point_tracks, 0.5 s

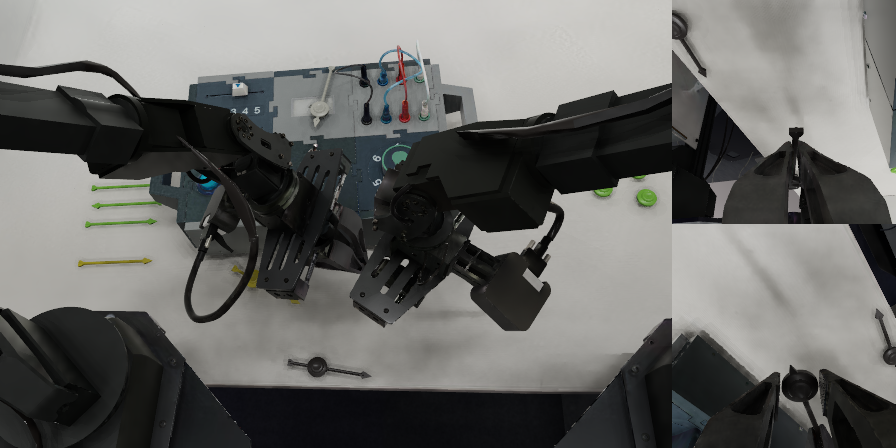R 74 55 628, 4 42 91, -60 74 -31, 23. L 23 42 643, 54 50 68, 31 -87 39, 2. Camera 706, -8 -44 -90
0: (419.4, 230.3, 0.519)
1: (421.0, 262.4, 0.635)
2: (397.3, 294.6, 0.621)
10: (290.5, 205.0, 0.562)
11: (361.4, 255.3, 0.647)
12: (355.1, 274.4, 0.639)

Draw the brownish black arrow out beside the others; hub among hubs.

0: (419.4, 230.2, 0.519)
1: (420.1, 263.5, 0.634)
2: (398.2, 293.3, 0.622)
10: (228.8, 186.0, 0.576)
11: (305.7, 238.4, 0.662)
12: (299.6, 254.9, 0.654)
